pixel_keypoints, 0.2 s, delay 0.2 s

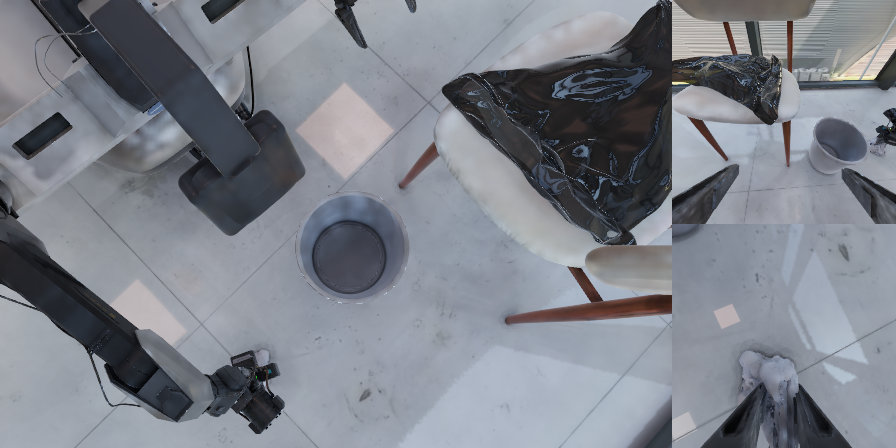R -174 341 1134, 8 22 97, 33 91 -24, 23. L 78 -314 795, 45 66 60, -77 62 -11, 95. Camera 1253, 0 -16 -99

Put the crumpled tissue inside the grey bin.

R408732472421720473424733477
